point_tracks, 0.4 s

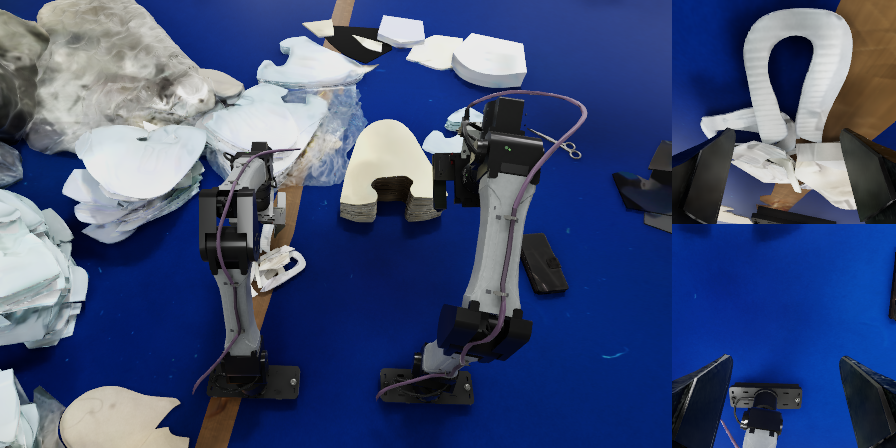R 247 -38 796, 2 8 100, 100 -1 -1, 87. L -211 19 1093, -17 49 86, 99 6 16, 87. Camera 969, -1 -54 -84
0: (483.6, 195.6, 0.677)
1: (434.9, 204.9, 0.797)
2: (489.9, 204.4, 0.796)
10: (257.6, 207.8, 0.991)
11: (277.6, 232.4, 1.102)
12: (237.1, 230.0, 1.085)

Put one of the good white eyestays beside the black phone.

10: (258.2, 209.8, 0.999)
11: (278.1, 233.1, 1.111)
12: (238.0, 230.7, 1.095)
